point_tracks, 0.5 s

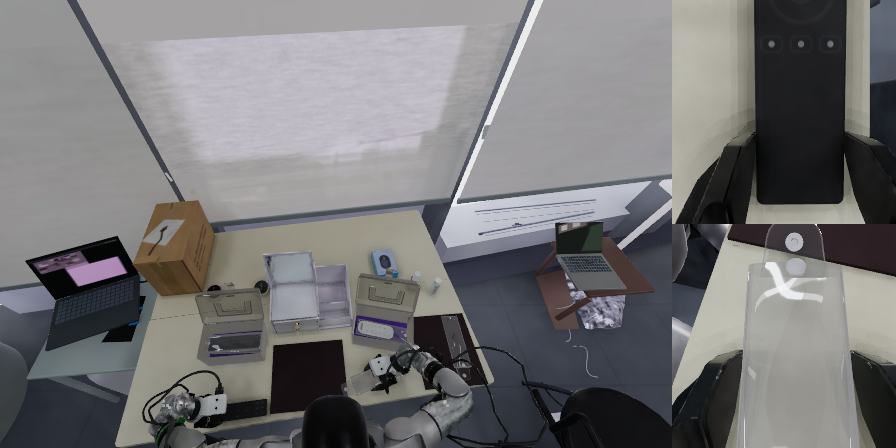R 109 497 965, -69 63 36, -33 -71 62, 56. L -348 569 907, 41 55 72, 12 75 -65, 45. Camera 1071, 0 -65 -76
0: (398.6, 361.7, 0.922)
1: (374.9, 391.8, 0.942)
2: (365.4, 367.3, 0.989)
10: (189.8, 408.9, 0.820)
11: (218.9, 426.1, 0.886)
12: (221.6, 401.0, 0.928)

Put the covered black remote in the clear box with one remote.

0: (394.5, 361.5, 0.908)
1: (368.6, 387.9, 0.935)
2: (362.1, 368.5, 0.972)
10: (189.0, 402.7, 0.801)
11: (219.1, 417.4, 0.872)
12: (221.2, 398.5, 0.903)
